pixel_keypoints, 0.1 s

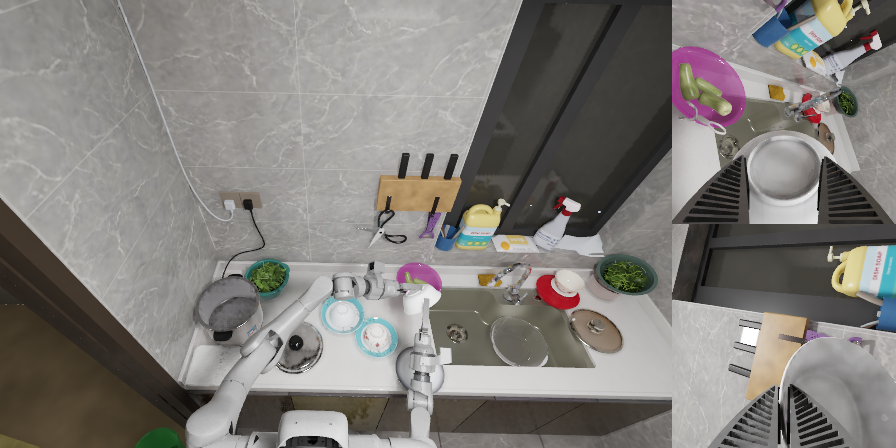R 337 292 1208, 14 -94 31, 21 33 92, 8. L 293 256 1264, 80 16 57, 59 -33 -74, 72. Camera 1420, 2 -70 -71

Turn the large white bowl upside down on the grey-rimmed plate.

R589673508595624502595623494 L563600480587601503576602478
